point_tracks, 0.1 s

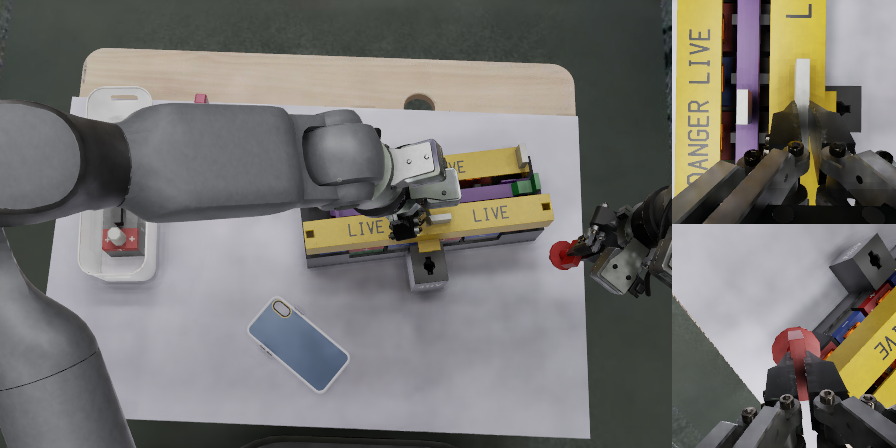R 306 39 1077, -31 24 92, -84 -52 -14, 9. L 123 -6 1121, 42 19 89, 12 96 -26, 8. Camera 1230, 0 -26 -97
0: (634.7, 232.6, 0.967)
1: (584.2, 260.2, 1.079)
2: (566.1, 248.5, 1.075)
10: (396.3, 200.0, 1.014)
11: (429.8, 229.7, 1.117)
12: (426.7, 209.7, 1.125)

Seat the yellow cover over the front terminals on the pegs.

0: (634.6, 232.7, 0.966)
1: (581.3, 258.5, 1.078)
2: (568.8, 250.4, 1.075)
10: (395.6, 200.9, 1.017)
11: (428.4, 227.3, 1.121)
12: (426.1, 213.0, 1.126)
